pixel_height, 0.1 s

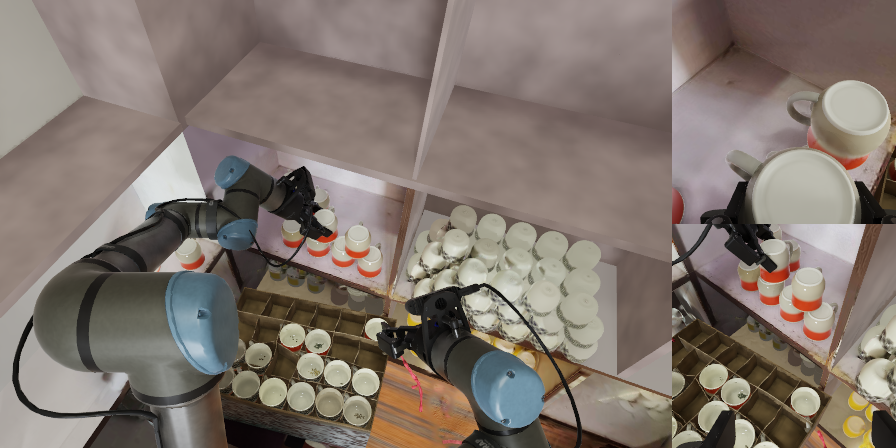R 131 730 351, -24 71 66, 94 0 34, 87. L -27 862 684, 66 74 13, 21 -1 -98, 67. Camera 1002, 0 78 62, 100 0 0

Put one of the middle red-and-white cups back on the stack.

R406319273500500500501 L328225133500501501476
